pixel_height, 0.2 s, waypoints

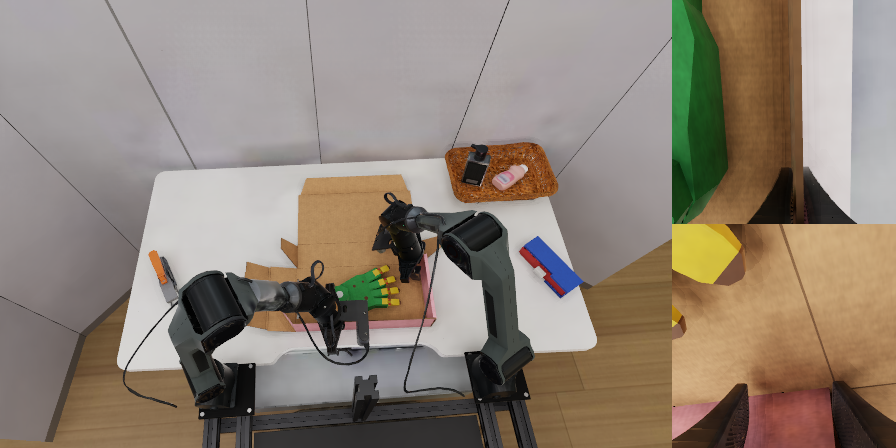R 193 1029 429, 34 92 -20, 29 10 95, 45. L -18 1011 271, 20 98 0, 3 -1 -100, 2. Camera 1051, -2 88 48, 100 2 0

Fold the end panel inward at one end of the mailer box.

R415272022497500500499 L343321041503490485498
